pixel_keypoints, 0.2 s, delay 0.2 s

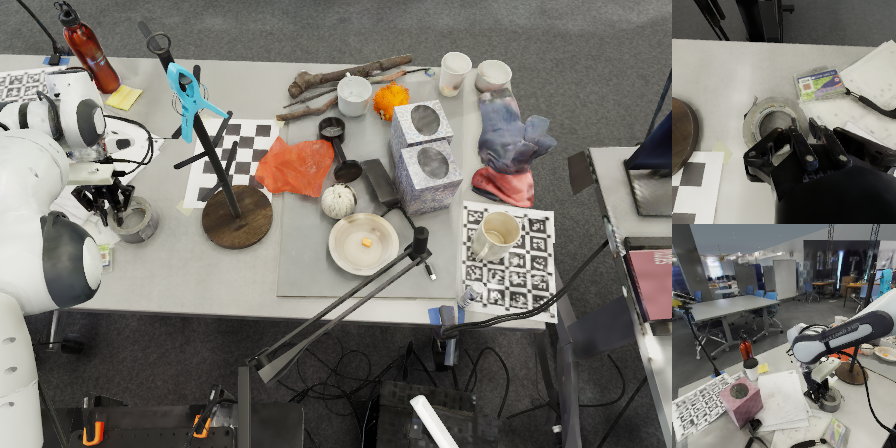R -523 -8 1086, 0 83 55, -100 1 -1, 27. Camera 997, 0 -45 -89

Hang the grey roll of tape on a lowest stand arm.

R263427495283495495274495496
